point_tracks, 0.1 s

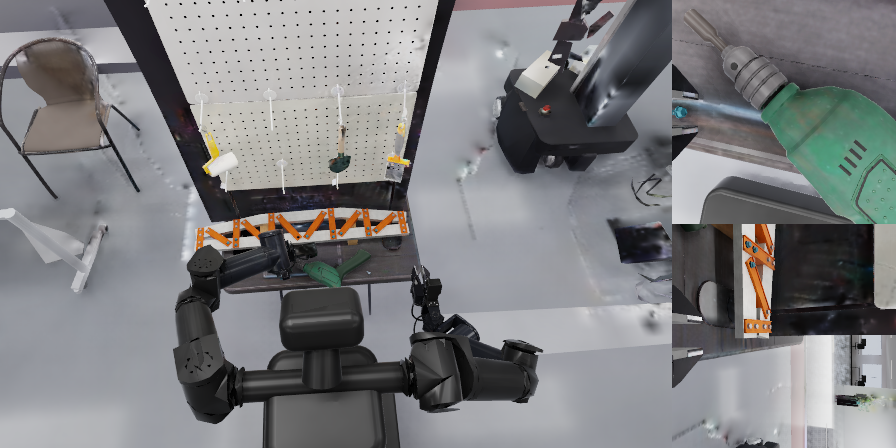R 287 163 1437, -7 -71 70, 100 -7 4, 19. L -184 184 1522, 4 48 88, 26 84 -47, 19. Camera 1452, -1 -49 -87
0: (426.5, 300.0, 1.353)
1: (413.1, 271.5, 1.437)
2: (424.2, 270.6, 1.438)
10: (280.9, 261.0, 1.416)
11: (287.0, 278.9, 1.512)
12: (284.8, 269.3, 1.531)

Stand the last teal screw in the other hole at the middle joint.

0: (426.8, 299.8, 1.354)
1: (413.4, 271.2, 1.437)
2: (424.7, 270.4, 1.438)
10: (280.7, 261.5, 1.420)
11: (286.8, 279.6, 1.516)
12: (284.6, 269.8, 1.535)
